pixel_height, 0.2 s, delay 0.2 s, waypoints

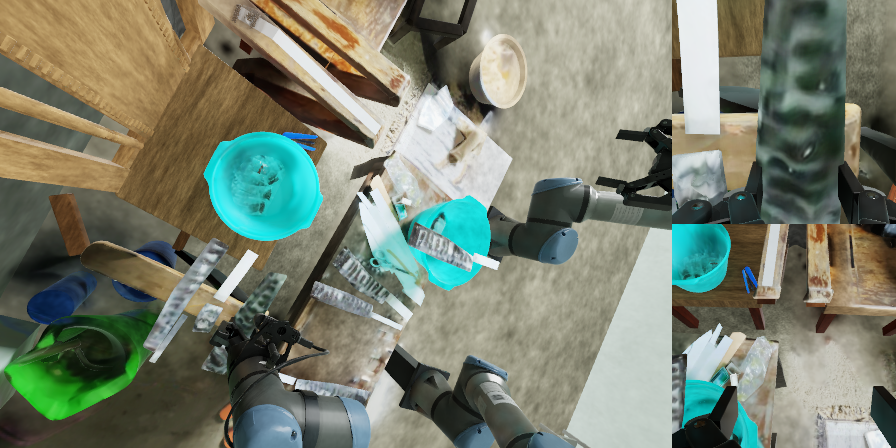R 652 284 46, -42 87 24, 47 -2 88, 88. L 45 606 -309, 0 100 0, 81 0 -58, 50. Camera 722, 40 91 -14, 92 -40 0

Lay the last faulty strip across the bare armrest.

L242325101500502500460
